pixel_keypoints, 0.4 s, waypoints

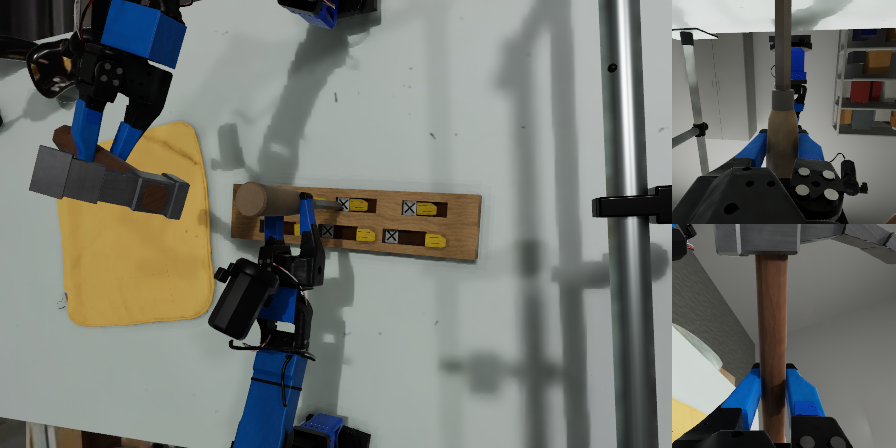R -210 -61 439, -33 93 14, -66 -11 -75, 16. L -52 -21 580, 9 -100 2, -92 -8 38, 29. Camera 699, -38 1 -93

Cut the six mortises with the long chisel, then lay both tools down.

R333219592307407575289403601 L446629500447472491462473510
